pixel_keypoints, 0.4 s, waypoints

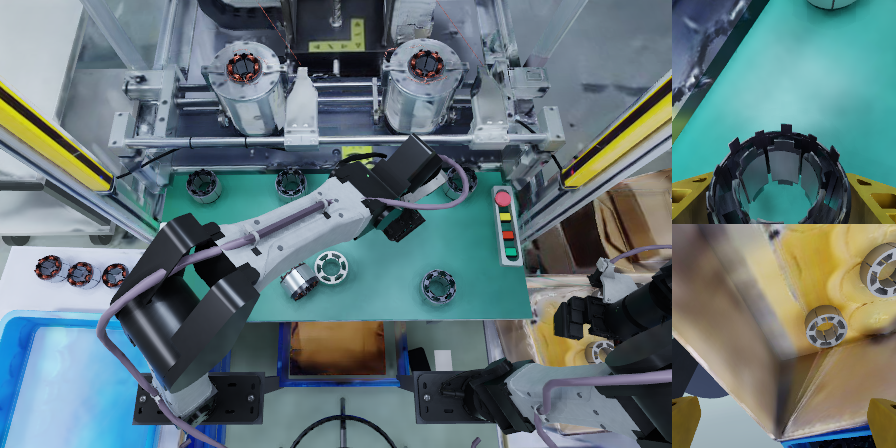R 440 195 692, -1 52 86, 97 21 -11, 85. L 103 -35 715, 27 -2 96, 60 78 -15, 59. Camera 944, -1 -34 -94

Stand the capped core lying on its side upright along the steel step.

R795610430713613458781642453 L541489509567472501549454492
